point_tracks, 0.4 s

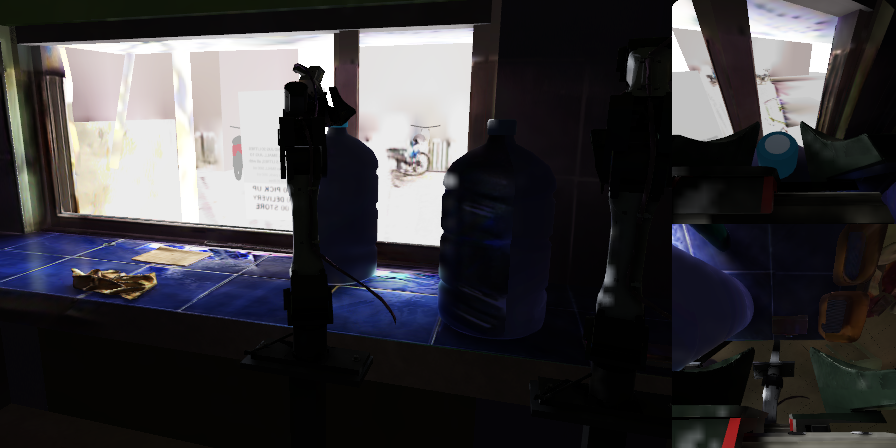R 556 -72 1013, 16 75 64, 95 5 -30, 87. L 17 -311 1455, 64 -50 58, 72 14 -68, 65. Camera 475, 0 -98 -22
0: (641.1, 131.8, 0.936)
1: (597.2, 185.2, 1.029)
2: (660.0, 187.0, 0.997)
10: (313.0, 127.5, 1.385)
11: (354.0, 110.1, 1.426)
12: (331.2, 110.2, 1.484)

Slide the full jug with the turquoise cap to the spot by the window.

0: (641.1, 131.7, 0.936)
1: (597.1, 185.1, 1.030)
2: (659.9, 186.9, 0.997)
10: (314.5, 131.3, 1.393)
11: (355.1, 114.1, 1.434)
12: (332.6, 114.3, 1.492)
